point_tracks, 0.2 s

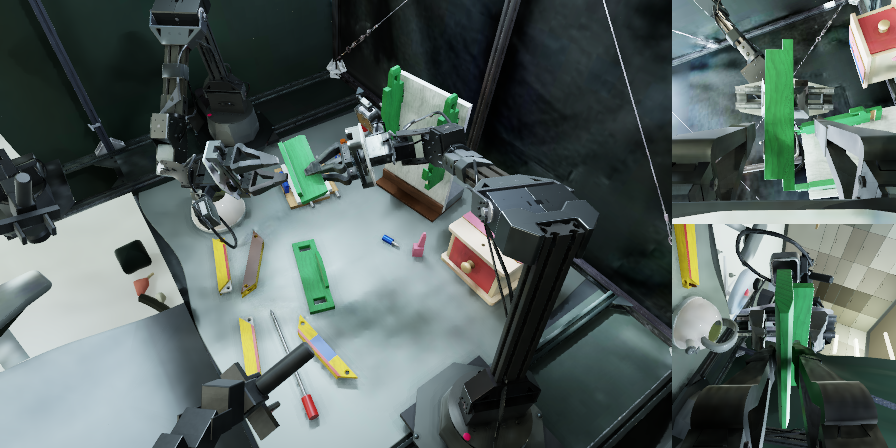R -44 -91 792, -97 18 16, -22 -40 -89, 10. L -106 -99 806, 97 5 -24, 20 40 89, 47. Camera 794, -1 -65 -76
0: (377.3, 159.1, 0.773)
1: (313.3, 177.0, 0.806)
2: (308.8, 168.7, 0.779)
10: (217.8, 168.2, 0.834)
11: (283.2, 178.8, 0.836)
12: (271.6, 160.1, 0.776)

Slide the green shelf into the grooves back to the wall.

0: (377.3, 159.1, 0.773)
1: (312.6, 175.8, 0.801)
2: (309.6, 170.2, 0.783)
10: (215.4, 167.4, 0.832)
11: (281.0, 178.4, 0.832)
12: (268.8, 159.3, 0.772)
